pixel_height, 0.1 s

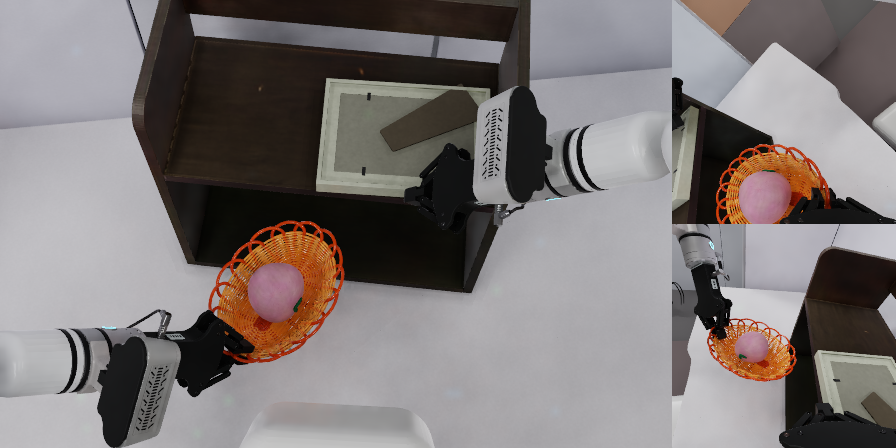R 84 784 409, -65 73 21, 9 -20 98, 0. L -100 880 269, 67 69 25, -34 59 -73, 7. Camera 1094, 0 90 43, 100 0 0

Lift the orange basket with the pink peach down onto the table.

R415178322504500493500 L251362182499500499493
